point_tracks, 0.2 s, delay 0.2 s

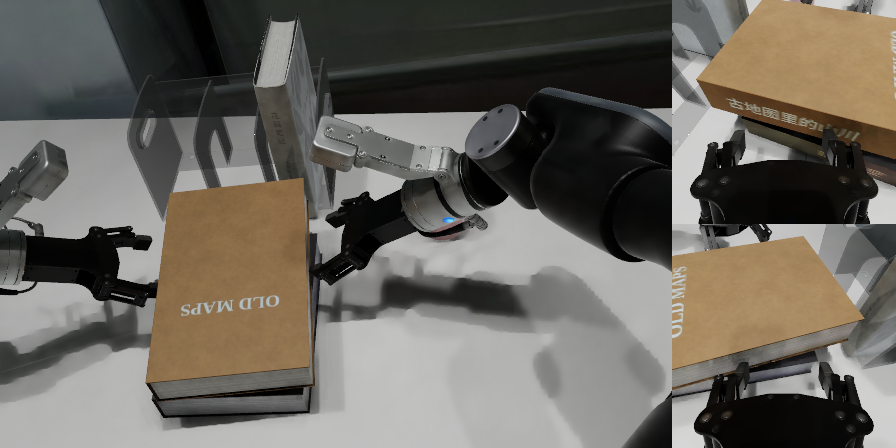R -7 23 824, -67 31 67, 24 -77 59, 67. L -216 48 836, 82 9 56, 35 69 -63, 67. Camera 675, -15 -68 -71
0: (408.2, 210.0, 0.743)
1: (319.9, 275.6, 0.798)
2: (338.8, 215.2, 0.850)
10: (36.0, 258.7, 0.769)
11: (153.9, 294.4, 0.808)
12: (139.9, 238.9, 0.863)

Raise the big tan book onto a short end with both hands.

0: (392.3, 191.1, 0.693)
1: (294.7, 243.2, 0.760)
2: (310.0, 167.6, 0.787)
10: (17.2, 247.7, 0.714)
11: (148.0, 265.9, 0.768)
12: (124.2, 196.5, 0.798)
